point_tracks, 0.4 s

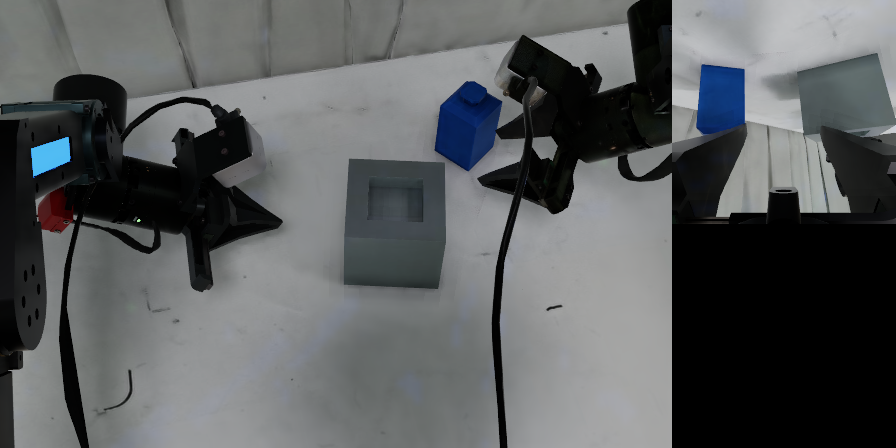R 155 -63 891, -71 19 68, -37 71 -59, 66. L -62 -1 868, 83 19 52, -18 -79 58, 0. Camera 776, 0 -58 -82
0: (618.7, 123.6, 0.810)
1: (513.8, 126.8, 0.917)
2: (488.9, 188.4, 0.866)
10: (144.6, 196.1, 0.806)
11: (266.4, 214.3, 0.874)
12: (269.4, 231.7, 0.863)

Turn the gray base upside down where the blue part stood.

0: (613.7, 179.0, 0.837)
1: (487.1, 179.6, 0.914)
2: (485.7, 243.2, 0.868)
10: (178.0, 189.0, 0.818)
11: (294.8, 207.3, 0.887)
12: (298.4, 224.3, 0.875)
